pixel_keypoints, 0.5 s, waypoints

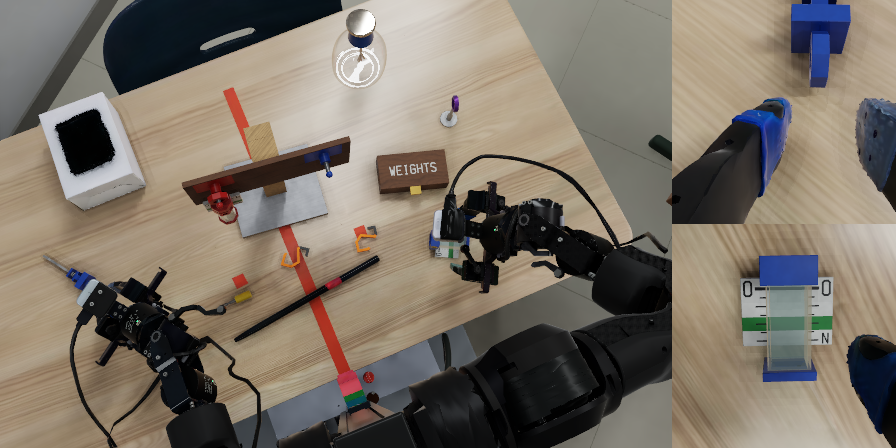R 192 30 1062, -39 14 91, 11 -97 19, 68. L -365 117 1061, -70 -26 67, 52 -83 21, 26. Camera 1105, 0 -23 -97

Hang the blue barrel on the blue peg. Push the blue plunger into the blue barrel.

R663495508626556509627481511 L310650500280592499265625500
